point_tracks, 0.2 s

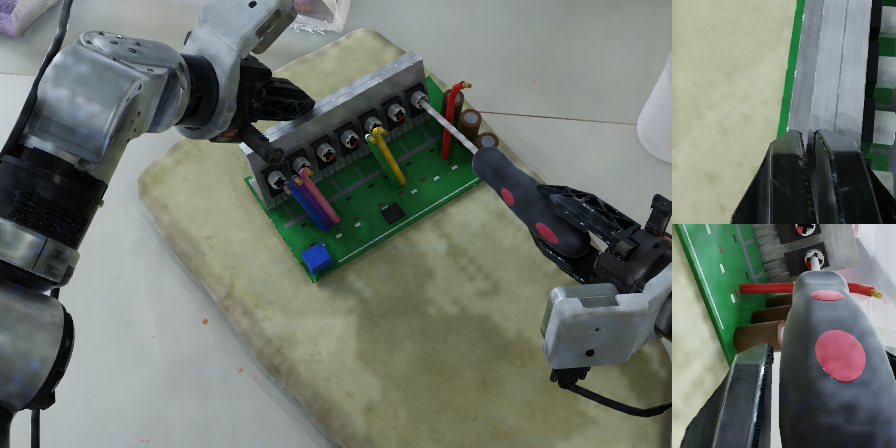R 149 -9 591, -62 -52 59, 4 -77 -64, 26. L -28 -97 661, 64 -5 76, 64 59 -50, 0. Camera 682, 0 -40 -92
0: (695.0, 309.2, 0.521)
1: (540.4, 235.7, 0.606)
2: (553.5, 184.8, 0.576)
10: (180.5, 89.8, 0.569)
11: (307.8, 107.6, 0.656)
12: (292.2, 94.5, 0.666)

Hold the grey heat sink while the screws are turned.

0: (700.2, 308.0, 0.518)
1: (545.1, 229.1, 0.600)
2: (556.1, 189.4, 0.577)
10: (183.0, 114.6, 0.584)
11: (303.7, 139.6, 0.673)
12: (288.4, 127.5, 0.683)
